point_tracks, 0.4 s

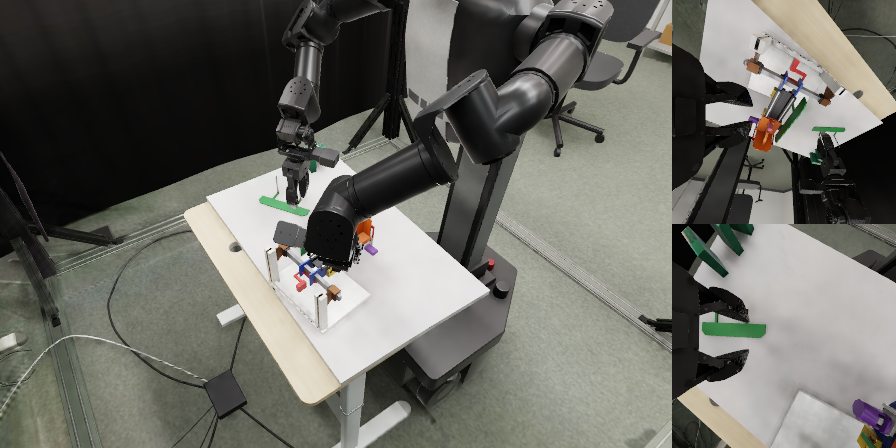R -116 -72 1367, -1 71 70, -36 65 -67, 54. L 26 66 1040, 11 9 99, 28 -96 6, 27. Camera 964, 0 -72 -70
0: (296.7, 170.6, 1.283)
1: (303.7, 194.0, 1.392)
2: (293.8, 208.6, 1.342)
10: (342.0, 250.1, 0.921)
11: (349.6, 242.3, 1.041)
12: (344.3, 261.1, 1.038)

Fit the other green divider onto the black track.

0: (297.0, 173.0, 1.299)
1: (304.7, 195.8, 1.408)
2: (294.2, 210.2, 1.360)
10: (342.0, 250.1, 0.921)
11: (349.7, 242.1, 1.041)
12: (344.2, 261.2, 1.038)
